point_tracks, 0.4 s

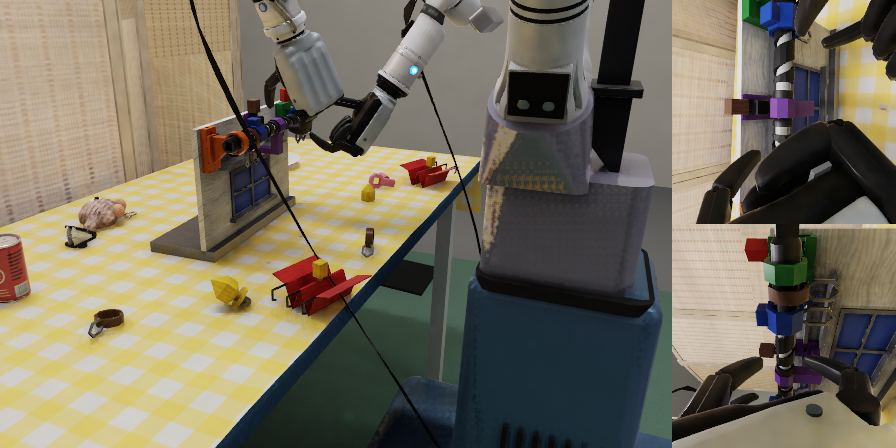R -40 -180 1034, -99 -12 6, -9 92 38, 36, tips -7 71 134, -6 129 141, -14 89 85, -32 88 81, -51 93 79. L -87 -173 933, -55 44 70, 65 75 4, 38, tips 13 66 135, 15 126 141, 20 86 84, 37 87 77, 55 94 72. Camera 391, 0 -93 -35
0: (381.0, 130.2, 1.026)
1: (314.8, 106.8, 1.023)
2: (312.4, 138.2, 1.044)
3: (-0.007, 0.071, 0.134)
4: (-0.006, 0.129, 0.141)
5: (-0.014, 0.089, 0.085)
6: (-0.032, 0.088, 0.081)
7: (-0.051, 0.093, 0.079)
10: (321.8, 68.4, 0.848)
11: (293.5, 129.6, 0.934)
12: (269.6, 101.9, 0.932)
13: (0.013, 0.066, 0.135)
14: (0.015, 0.126, 0.141)
15: (0.020, 0.086, 0.084)
16: (0.037, 0.087, 0.077)
17: (0.055, 0.094, 0.072)

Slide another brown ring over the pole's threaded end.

0: (387.8, 139.7, 1.015)
1: (320.2, 119.0, 1.025)
2: (320.1, 155.0, 1.044)
4: (-0.006, 0.128, 0.141)
10: (321.9, 43.1, 0.820)
11: (294.0, 110.1, 0.906)
12: (266.7, 78.5, 0.904)
13: (0.013, 0.066, 0.134)
14: (0.015, 0.125, 0.141)
17: (0.056, 0.094, 0.073)
